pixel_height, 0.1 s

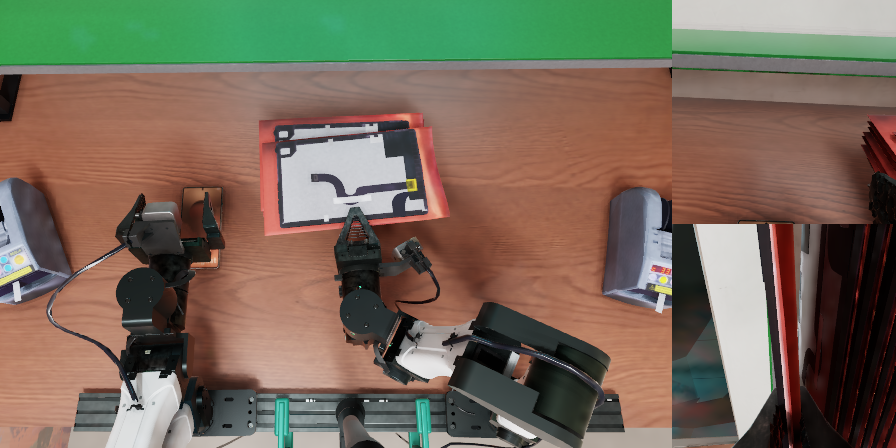R 32 734 269, -7 4 100, 6 100 -3, 7. L -241 706 281, -4 10 99, 100 -1 4, 94. Camera 910, 0 94 33, 100 0 0

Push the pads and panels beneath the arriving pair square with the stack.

R354213182501502504493 L174201203501499500501
